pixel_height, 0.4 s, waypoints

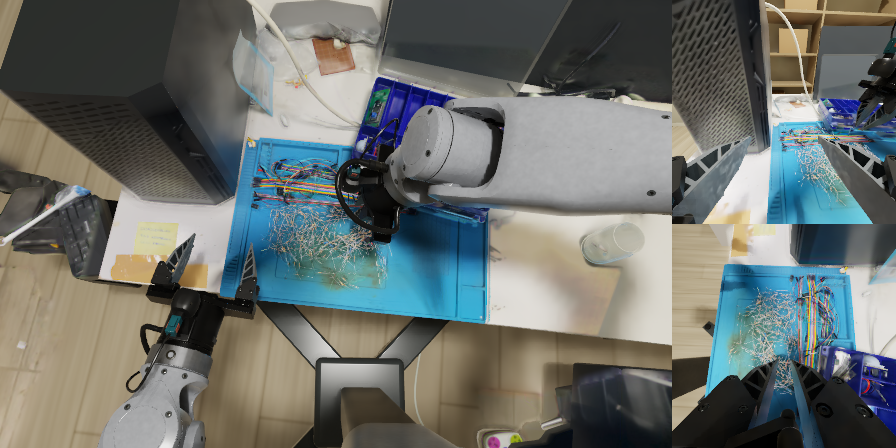R 43 651 207, -35 93 5, 9 -2 100, 14. L -158 608 134, 15 27 95, 99 -1 -16, 83. Camera 743, 1 96 27, 100 -1 0

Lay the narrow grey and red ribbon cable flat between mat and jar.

R347215088498499502499 L222247135
